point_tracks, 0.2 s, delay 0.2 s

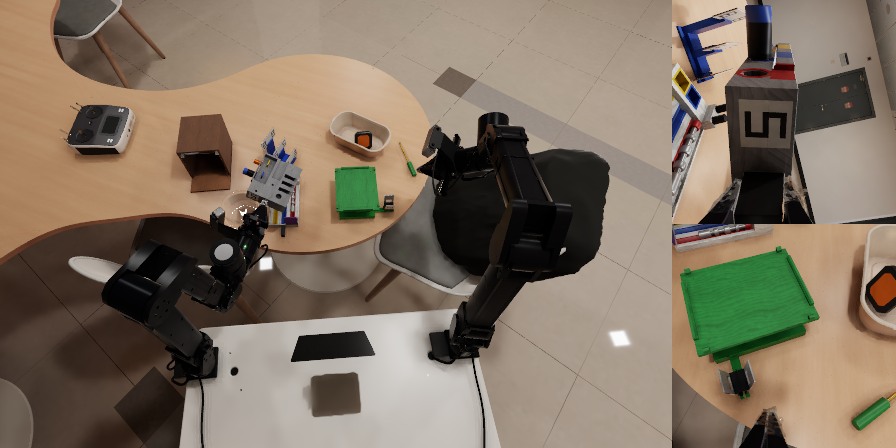R 214 -134 924, -71 7 70, 35 -83 43, 0. L -183 -40 928, 26 -82 50, 31 -42 -85, 22. Camera 927, -1 -47 -88
0: (468.2, 161.2, 0.840)
1: (421.0, 173.2, 0.920)
2: (423.0, 167.0, 0.929)
10: (244.6, 249.3, 0.867)
11: (264.3, 204.3, 0.910)
12: (261.8, 211.9, 0.946)

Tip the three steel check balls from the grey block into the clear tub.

0: (468.2, 161.2, 0.840)
1: (420.9, 173.2, 0.920)
2: (422.9, 167.1, 0.929)
10: (272.6, 248.3, 0.868)
11: (285.7, 203.9, 0.918)
12: (284.9, 207.8, 0.936)
